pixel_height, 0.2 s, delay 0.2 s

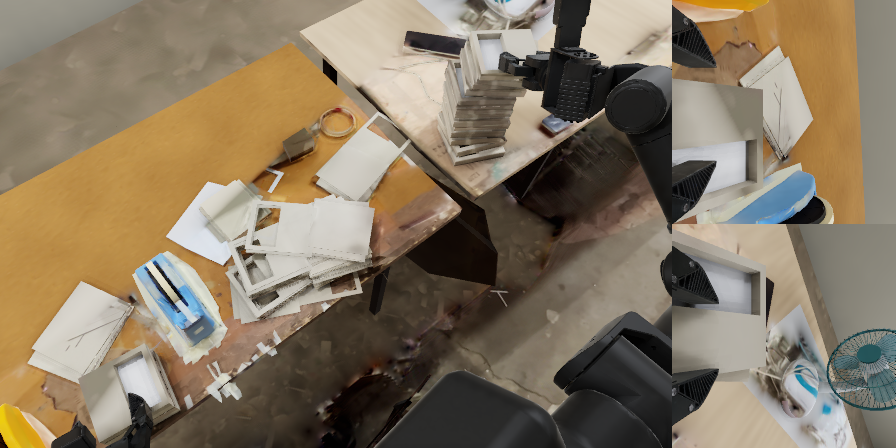R 368 702 756, -3 54 84, 100 0 4, 60. L -380 881 131, -43 55 71, 86 0 51, 84. Camera 948, 0 88 48, 100 0 0

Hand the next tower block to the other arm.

R525058245500500500460 L106413076500500500501
